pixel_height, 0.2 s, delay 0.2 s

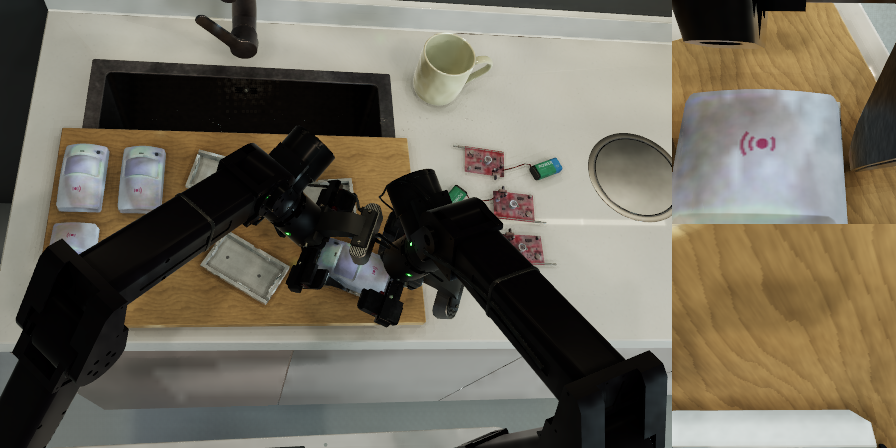R 158 827 292, -24 97 9, -34 0 -94, 78. L 117 816 308, 66 71 -24, -34 0 -94, 76. Camera 862, 11 91 41, 99 -12 0

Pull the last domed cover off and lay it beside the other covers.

R374276034500500500472 L347262046500500500468
